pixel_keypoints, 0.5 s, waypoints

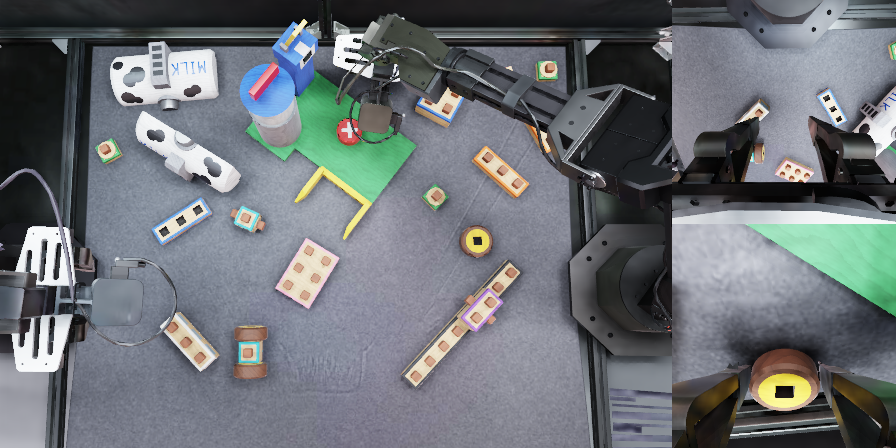R 75 -268 870, 2 -14 99, -99 -14 0, 50. L -314 87 647, 1 12 99, 1 -99 12, 53. Camera 844, 0 -12 -99

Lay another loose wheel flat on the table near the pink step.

R557206394561238409543234409 L197606500256556501252649500
